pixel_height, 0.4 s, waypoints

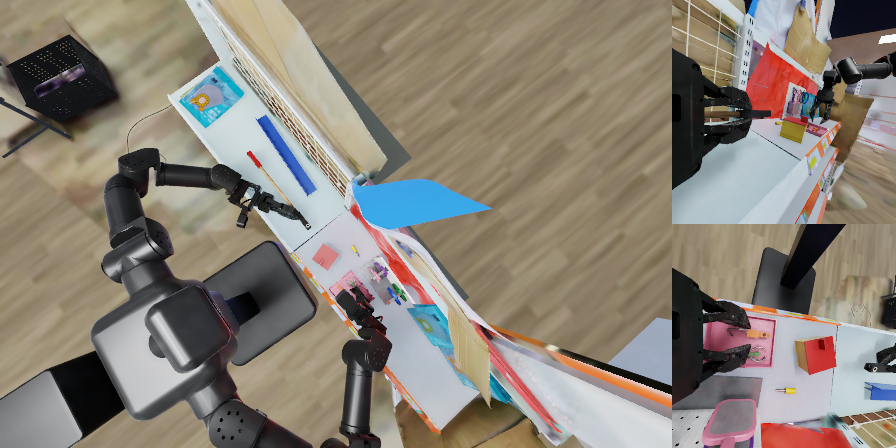R 49 1147 -147, -26 93 27, 69 -1 72, 32. L -144 1111 159, 92 13 -37, -20 97 -16, 16. Camera 1194, 0 99 12, 100 0 0

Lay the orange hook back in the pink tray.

R353293055472476467501 L299217083500500500484
